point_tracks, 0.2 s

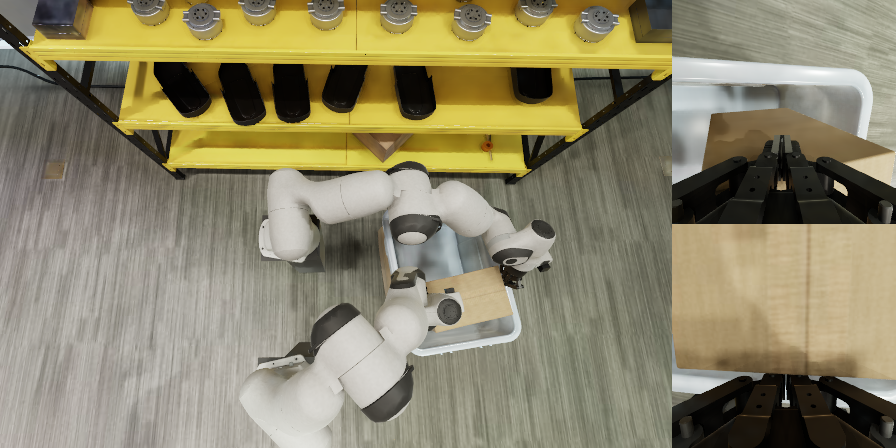R 315 289 1235, 4 17 98, 21 96 -17, 1. L 611 210 1240, 5 60 80, 18 78 -60, 2. Camera 1648, 0 -23 -97
0: (431.1, 306.3, 1.117)
1: (422.4, 301.1, 1.237)
2: (423.9, 307.0, 1.233)
10: (516.8, 265.3, 1.144)
11: (506.0, 284.6, 1.233)
12: (503.2, 279.4, 1.246)

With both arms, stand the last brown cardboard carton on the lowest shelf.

0: (436.3, 299.6, 1.052)
1: (428.4, 294.0, 1.172)
2: (430.0, 299.9, 1.169)
10: (518.0, 255.2, 1.097)
11: (504.8, 277.9, 1.182)
12: (501.6, 272.7, 1.195)
